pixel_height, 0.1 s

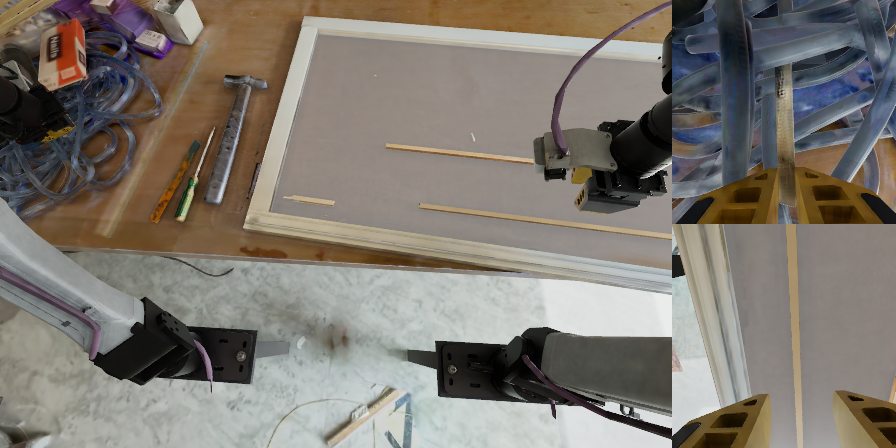R 334 419 206, -1 100 -1, 15 1 99, 32. L -552 481 386, -23 93 29, 80 1 61, 8. Camera 545, -4 93 35, 100 4 0

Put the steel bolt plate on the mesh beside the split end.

R583190127500500500500 L061136077497501496492
